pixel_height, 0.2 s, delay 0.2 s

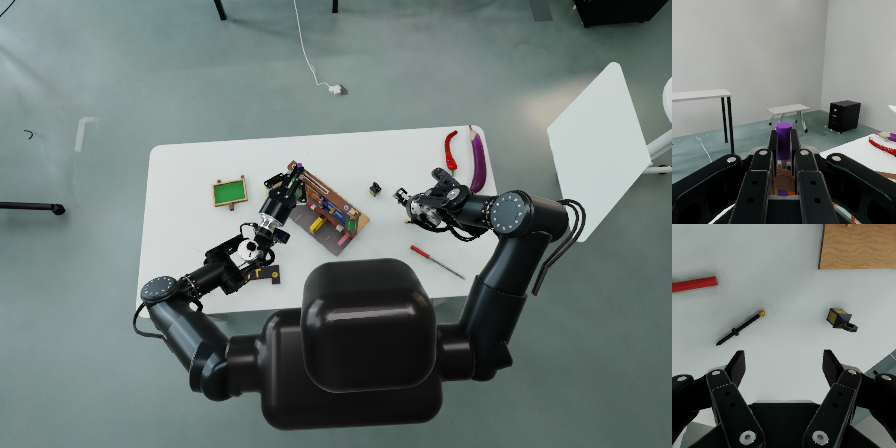R 209 1060 397, -3 94 33, -75 -24 61, 75. L -111 976 482, 43 0 90, 90 0 -43, 14. Camera 1214, -1 95 31, 100 1 0

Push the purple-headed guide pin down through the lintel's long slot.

R411209154500500500500 L299172228500500500486
